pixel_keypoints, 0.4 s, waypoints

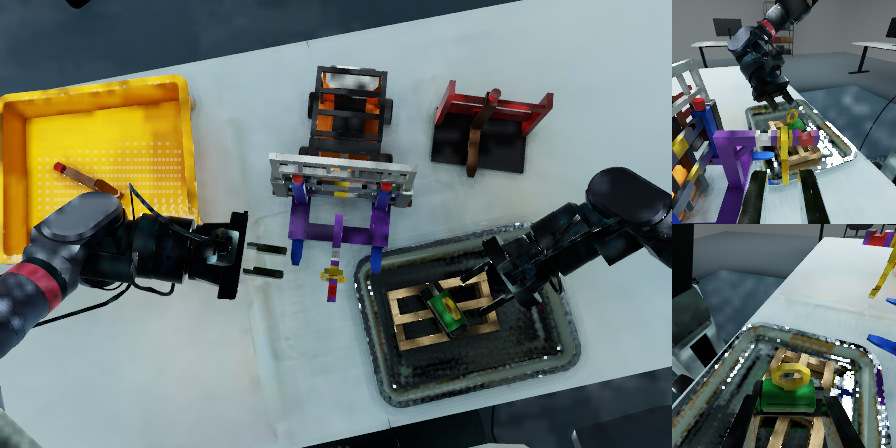R 221 106 871, -77 55 32, -52 -83 17, 47. L -83 54 788, 98 15 15, -11 97 -20, 22. Camera 992, 0 -21 -98

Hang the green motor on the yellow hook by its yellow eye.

R683564521630652520605595521 L354540500439582499443534500
